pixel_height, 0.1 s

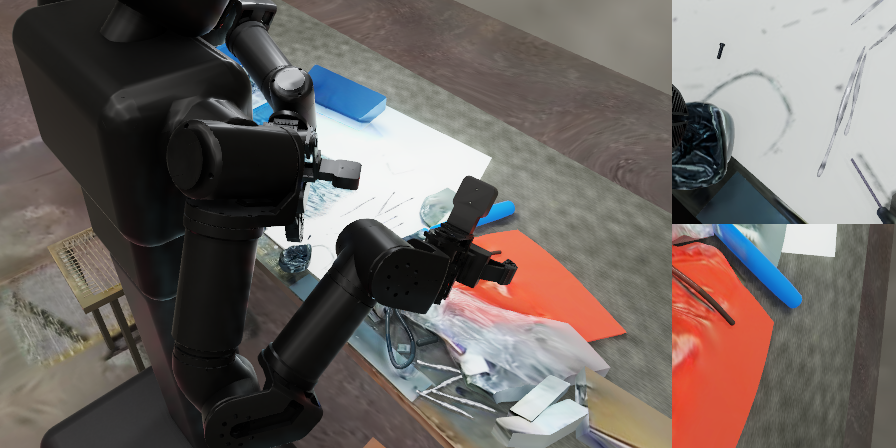R 241 748 692, 47 59 66, 81 1 -58, 94. L -78 863 843, 0 100 1, -13 1 -99, 3. Camera 924, 0 70 71, 100 0 0

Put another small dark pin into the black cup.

L295244056499496500497
